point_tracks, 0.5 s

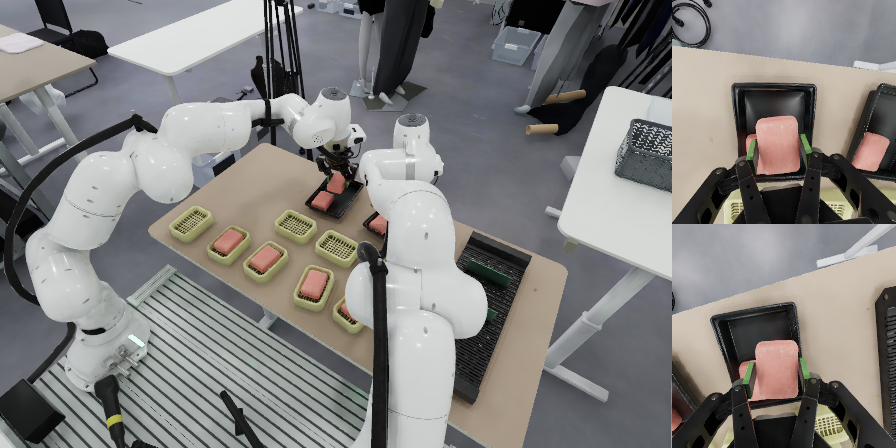R 225 -50 1155, 12 58 81, 70 53 -48, 55. L 8 -145 1245, 5 58 81, 92 29 -26, 55. Camera 900, 0 -68 -74
0: (408.6, 182.6, 1.058)
1: (397.9, 202.1, 1.173)
2: (416.8, 214.2, 1.137)
10: (336.7, 155.5, 1.148)
11: (348.5, 184.2, 1.236)
12: (328.2, 178.5, 1.255)

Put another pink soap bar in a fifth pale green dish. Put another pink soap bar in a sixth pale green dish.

0: (397.1, 199.4, 0.997)
1: (397.8, 221.7, 1.102)
2: (401.1, 234.5, 1.067)
10: (317.7, 167.6, 1.092)
11: (325.0, 191.9, 1.195)
12: (309.7, 194.9, 1.184)
